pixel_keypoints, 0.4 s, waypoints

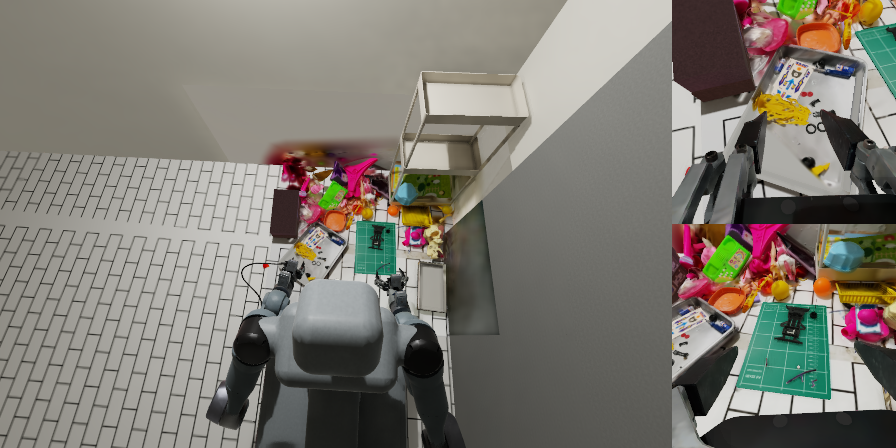R 234 204 1326, -7 -58 81, 100 -9 2, 101. L -176 171 1380, 17 -44 88, 96 26 -6, 49. Camera 1552, 0 -36 -93

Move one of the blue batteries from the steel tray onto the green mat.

L464536564473531569466525567
